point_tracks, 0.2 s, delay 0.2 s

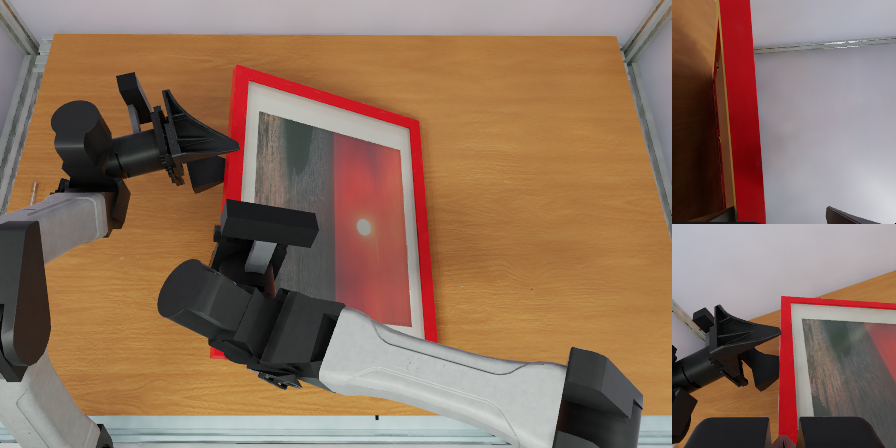R -130 20 689, -18 -68 71, 92 15 37, 0. L -142 -87 759, 95 -26 16, 7 -33 -94, 74. Camera 843, 2 -40 -92
0: (237.5, 316.0, 0.603)
1: (224.5, 238.6, 0.685)
2: (240.3, 240.7, 0.692)
10: (145.8, 182.3, 0.740)
11: (229.4, 144.8, 0.715)
12: (236.9, 174.7, 0.803)

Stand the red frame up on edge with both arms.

0: (238.0, 316.3, 0.613)
1: (212.3, 241.9, 0.693)
2: (250.5, 246.6, 0.711)
10: (145.5, 180.9, 0.739)
11: (229.1, 143.8, 0.713)
12: (236.8, 173.2, 0.802)
